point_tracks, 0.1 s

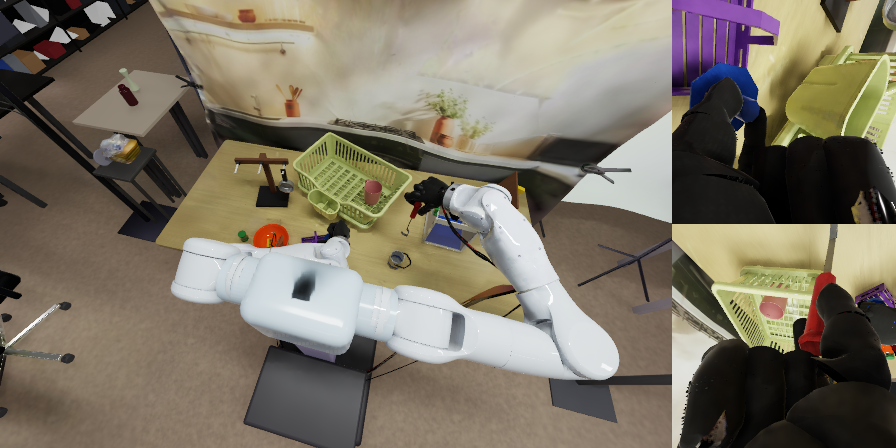R 254 -50 853, -36 57 74, 28 82 -50, 15, tips 19 -127 204, 13 -160 187, -4 -126 111, 10 -126 101, 20 -115 89. L -19 55 1079, -32 37 87, 36 -80 48, 14, tips 16 143 193, 19 161 183, -1 135 104, 16 126 89, 28 121 85. Camera 1042, 0 -52 -86
0: (439.8, 182.6, 0.765)
1: (413.0, 204.0, 0.862)
2: (417.7, 212.7, 0.844)
3: (0.019, -0.127, 0.204)
4: (0.013, -0.160, 0.187)
5: (-0.004, -0.126, 0.111)
6: (0.010, -0.126, 0.101)
7: (0.020, -0.115, 0.089)
10: (341.3, 226.6, 0.974)
11: (332.8, 234.0, 1.087)
12: (329.6, 241.0, 1.070)
13: (0.016, 0.143, 0.193)
14: (0.019, 0.161, 0.183)
15: (-0.001, 0.135, 0.104)
16: (0.016, 0.126, 0.089)
17: (0.028, 0.121, 0.085)

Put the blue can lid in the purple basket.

0: (439.8, 182.7, 0.765)
1: (414.0, 205.9, 0.858)
2: (416.7, 210.9, 0.848)
3: (0.019, -0.128, 0.204)
4: (0.012, -0.160, 0.187)
10: (339.1, 225.6, 0.977)
11: (329.8, 235.0, 1.085)
12: (328.2, 239.2, 1.075)
